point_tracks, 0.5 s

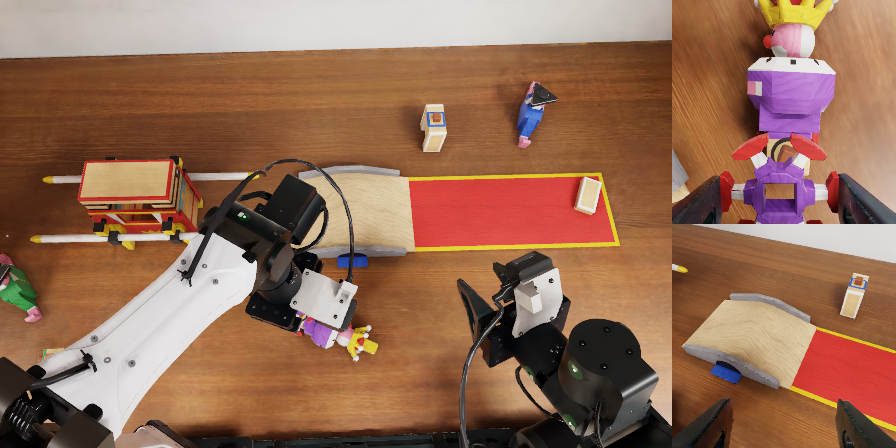R 182 70 594, -38 -60 70, 91 -38 16, 51. L -52 115 695, 20 43 88, -35 87 -35, 55. Camera 793, 0 -36 -93
0: (548.5, 357.9, 0.510)
1: (457.4, 292.1, 0.588)
2: (506.4, 269.2, 0.599)
10: (274.6, 275.3, 0.590)
11: (290.3, 327.4, 0.682)
12: (309.6, 279.9, 0.708)

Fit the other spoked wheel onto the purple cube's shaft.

0: (548.4, 357.9, 0.510)
1: (457.3, 292.2, 0.588)
2: (506.5, 269.2, 0.599)
10: (274.6, 272.3, 0.590)
11: (291.9, 314.3, 0.688)
12: (306.0, 295.4, 0.698)
